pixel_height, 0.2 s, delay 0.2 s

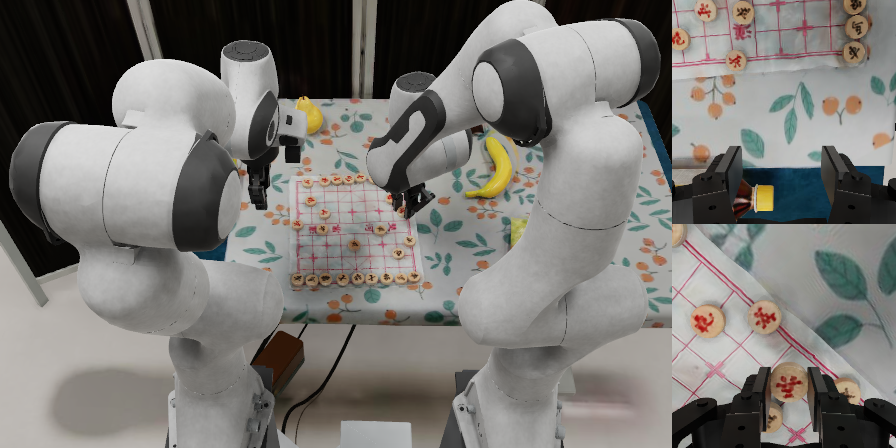R 135 1103 922, 1 100 0, 71 -1 -70, 22. L -140 985 861, -1 100 2, -3 2 -100, 48. Camera 1162, 0 78 62, 100 0 0

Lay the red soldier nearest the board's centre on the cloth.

R461218059500427501478 L327222083498498499499
